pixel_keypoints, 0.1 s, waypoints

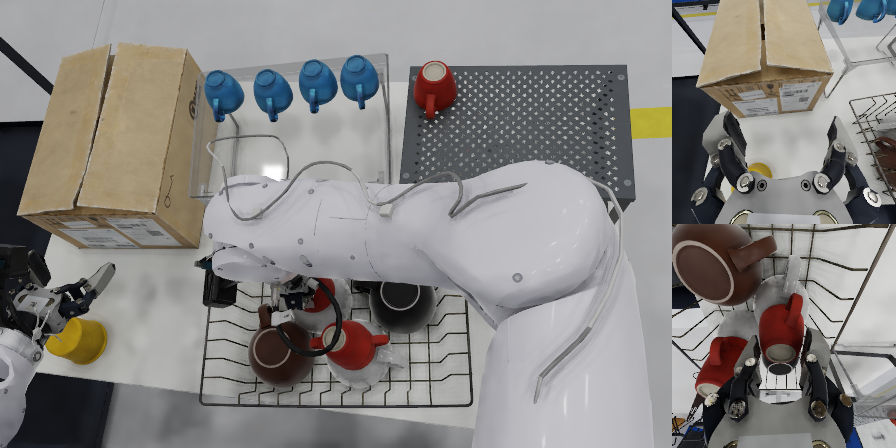R -41 89 824, 19 36 91, 0 -93 36, 52. L -377 54 824, 22 -69 69, 97 8 -23, 106. Camera 887, -18 -37 -91

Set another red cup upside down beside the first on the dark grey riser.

R450555503471614509472568497 L195656500283562499206550501
